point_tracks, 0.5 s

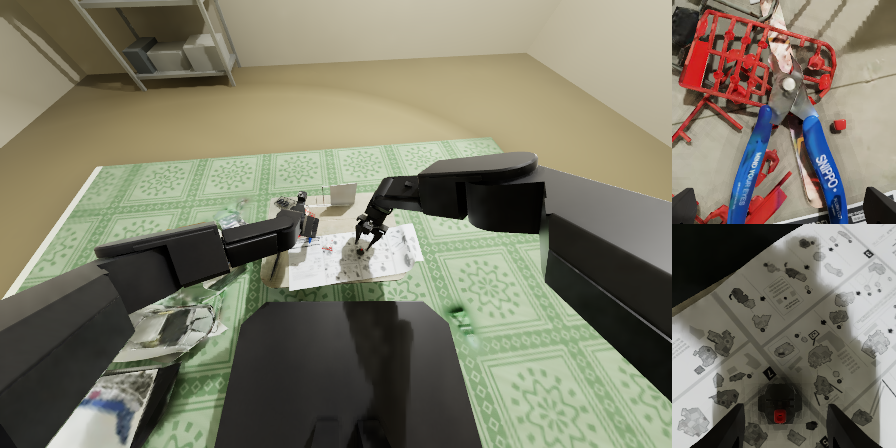R 92 71 651, -36 86 35, -85 -46 26, 41. L -126 9 682, -2 10 99, 98 18 0, 82. Base. Camera 645, 0 -50 -86
0: (377.8, 213.9, 0.609)
1: (370.5, 248.8, 0.643)
2: (354.9, 240.3, 0.659)
10: (294.8, 222.9, 0.563)
11: (315.0, 229.1, 0.682)
12: (287.4, 224.0, 0.682)
base: (0.000, 0.000, 0.000)

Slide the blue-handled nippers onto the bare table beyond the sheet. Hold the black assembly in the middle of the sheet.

0: (377.1, 214.5, 0.611)
1: (370.2, 249.3, 0.646)
2: (354.3, 240.6, 0.662)
10: (295.3, 223.9, 0.566)
11: (315.9, 230.2, 0.684)
12: (288.2, 225.0, 0.686)
base: (0.000, 0.000, -0.001)
